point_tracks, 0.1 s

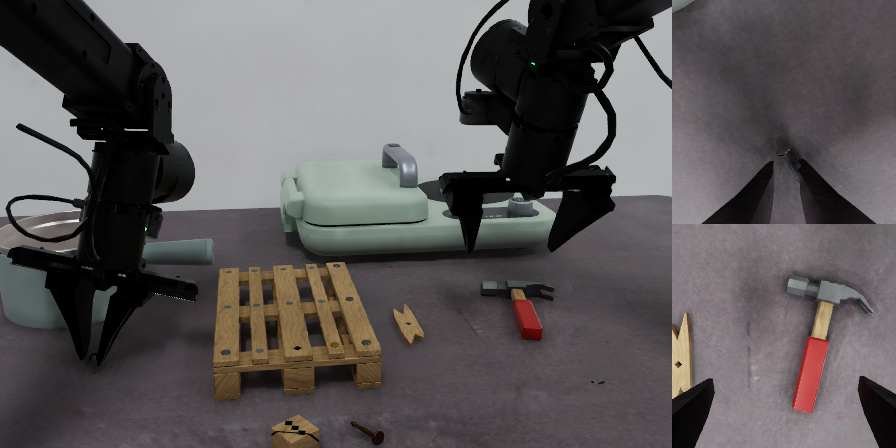R 182 20 670, -5 79 61, 99 -3 12, 87. L -229 119 610, -21 97 13, 98 21 4, 14. Camera 315, 0 -95 -30
0: (540.7, 141.9, 0.597)
1: (462.0, 244.7, 0.663)
2: (561.4, 241.4, 0.676)
10: (114.2, 226.6, 0.594)
11: (110.9, 353.9, 0.611)
12: (74.6, 346.5, 0.610)

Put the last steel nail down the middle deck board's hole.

0: (540.9, 141.9, 0.597)
1: (461.6, 244.7, 0.663)
2: (561.8, 241.5, 0.676)
10: (115.8, 231.4, 0.596)
11: (114.1, 358.3, 0.613)
12: (76.9, 351.0, 0.611)
